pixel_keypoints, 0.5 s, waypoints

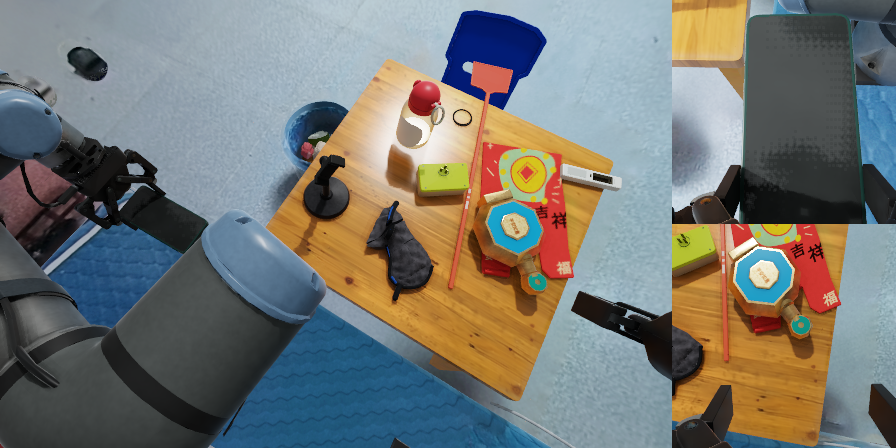R 367 116 471, 16 -4 99, 93 33 -13, 88. L -373 -27 710, 36 52 77, -49 81 -32, 79. Camera 811, 0 -36 -93

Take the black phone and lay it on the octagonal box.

R775589534661573503734547552 L323346356364440383384401370
